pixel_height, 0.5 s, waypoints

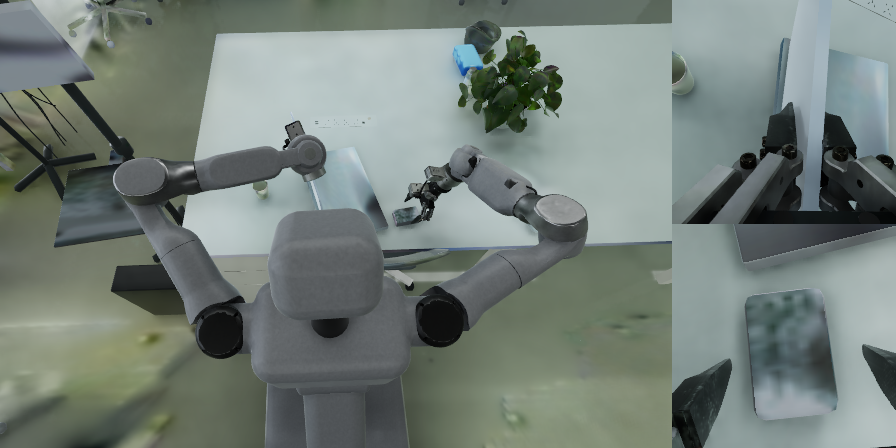R 259 1150 642, -42 90 -7, -18 -1 98, 88. L -97 932 714, -10 80 59, 91 -17 38, 11. Camera 1192, 0 89 46, 100 0 0

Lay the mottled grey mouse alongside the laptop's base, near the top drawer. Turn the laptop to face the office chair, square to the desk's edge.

R405216018500500500500 L305159260500500500489
